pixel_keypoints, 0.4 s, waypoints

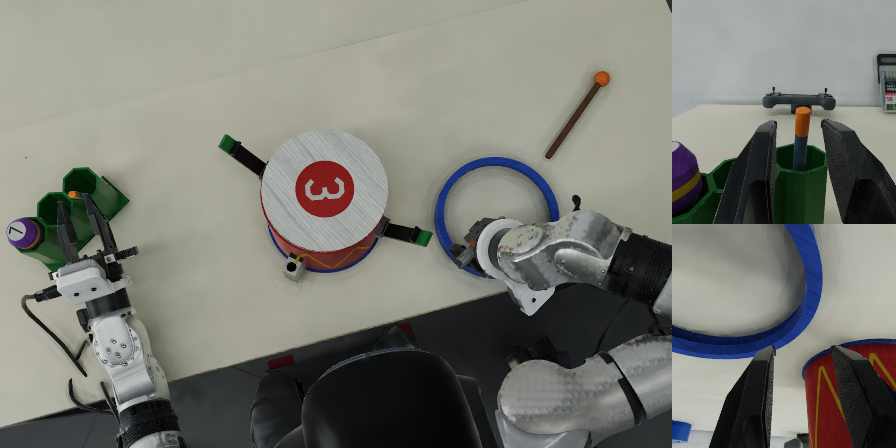R 160 19 877, -28 -8 96, -72 68 -16, 30. L -306 -21 835, -29 -96 -4, 95 -29 6, 25. Camera 932, 0 -22 -98

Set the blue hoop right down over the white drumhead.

R679552509644516510616562508 L274617499264465500223483500
